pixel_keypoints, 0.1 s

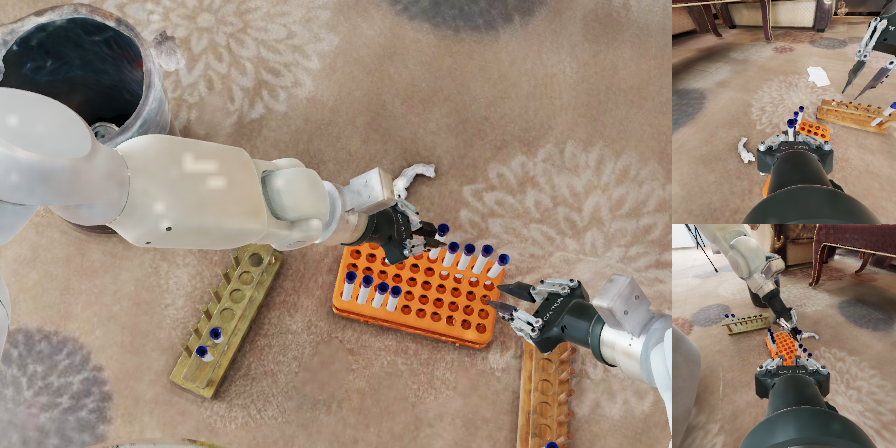R 203 91 1049, -53 -15 83, 65 -70 29, 24. L 145 23 1167, 68 16 71, 16 92 -36, 12. Camera 1212, 0 -38 -92

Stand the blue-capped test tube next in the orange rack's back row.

R735644501650630500674588501 L548503500605533502601513498
